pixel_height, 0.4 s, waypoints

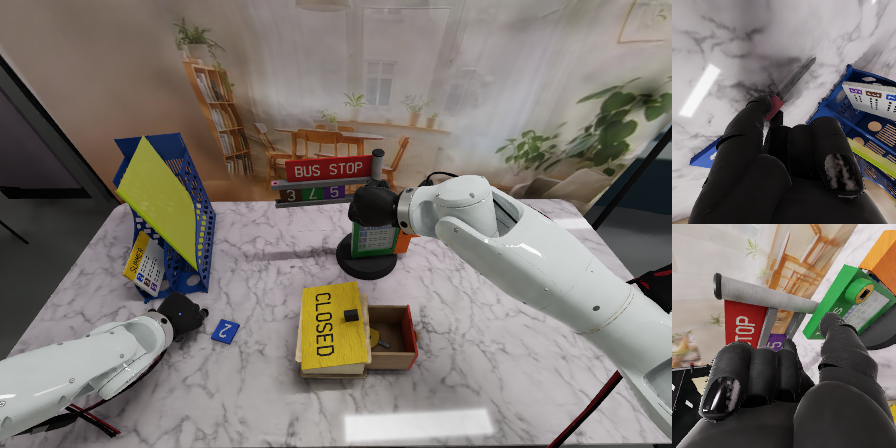R 79 434 478, 9 77 63, 97 8 -24, 53, tips 4 -103 205, 11 -172 203, -3 -121 122, 12 -123 89, 27 -118 103. L -367 694 300, -8 100 0, 0 0 100, 12, tips -5 127 212, -15 148 196, -22 118 121, -8 119 114, 8 117 107. Camera 704, 0 73 68, 100 0 0

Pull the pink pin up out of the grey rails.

R373200270500500500504t500500500i500500500 L188330006500500500488t500501500i500500500m500500500
